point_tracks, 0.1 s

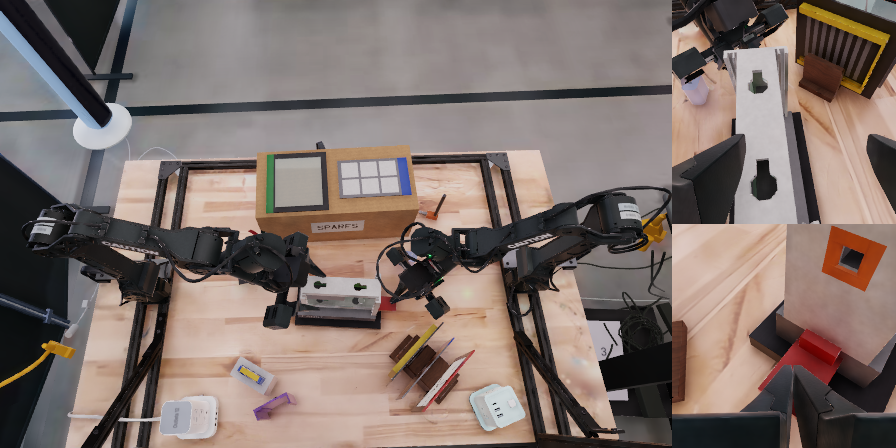R 140 179 989, -65 65 39, -55 -76 35, 0. L -40 136 843, 78 38 50, -17 89 -42, 66. Camera 1034, -1 -41 -91
0: (432.8, 268.9, 0.942)
1: (397.6, 303.3, 0.985)
2: (392.5, 296.3, 0.992)
10: (265.0, 272.0, 0.783)
11: (312.2, 312.1, 0.825)
12: (320.3, 271.3, 0.861)

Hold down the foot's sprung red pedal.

0: (432.7, 268.9, 0.942)
1: (397.6, 303.3, 0.985)
2: (392.5, 296.3, 0.992)
10: (267.3, 270.1, 0.785)
11: (314.9, 308.8, 0.829)
12: (321.5, 268.3, 0.865)
